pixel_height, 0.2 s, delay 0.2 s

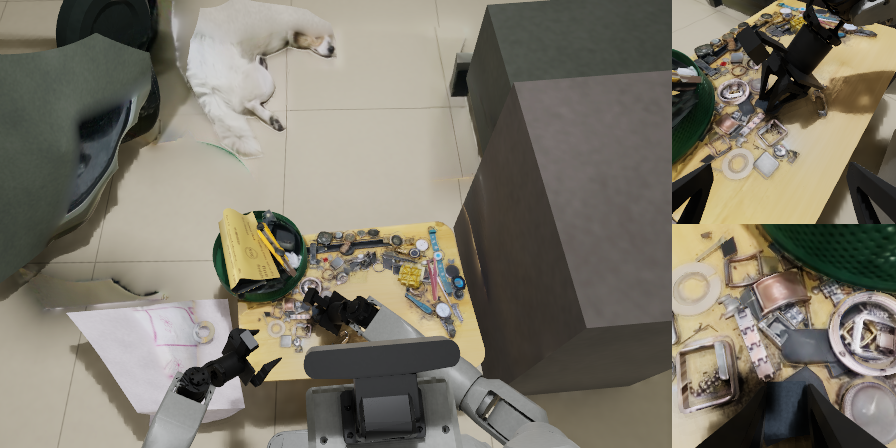R -73 1487 472, -59 77 25, 39 0 92, 28. L -191 1340 340, 66 52 54, 63 0 -78, 89. Camera 1504, -1 89 45, 100 1 0

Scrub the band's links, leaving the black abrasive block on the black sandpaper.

R318312018500500501472 L265347163499499501501
